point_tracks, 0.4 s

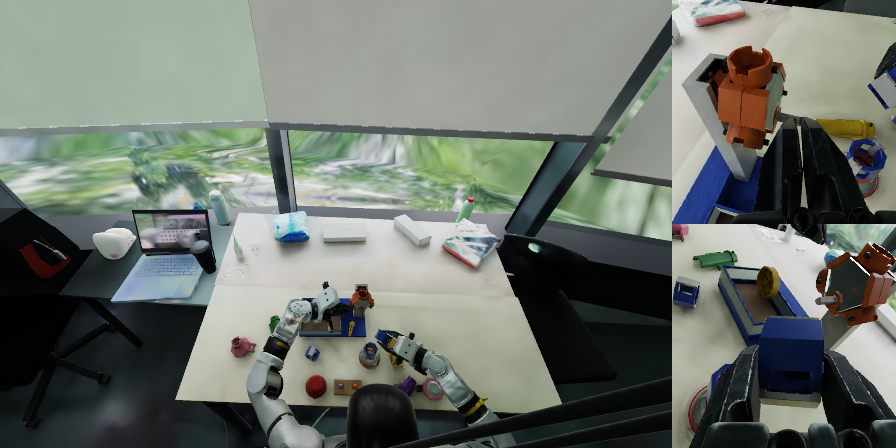R 140 333 878, -75 -22 62, 47 -84 27, 29. L 43 255 901, 91 7 42, 25 70 -66, 0. Camera 1016, 0 -70 -71
0: (422.3, 358.8, 0.803)
1: (380.4, 346.2, 0.871)
2: (387.5, 330.5, 0.884)
10: (312.6, 311.4, 0.851)
11: (351.2, 312.2, 0.894)
12: (349.3, 306.2, 0.908)

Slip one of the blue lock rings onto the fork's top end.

0: (428.6, 355.8, 0.797)
1: (385.0, 344.0, 0.853)
2: (386.6, 336.8, 0.856)
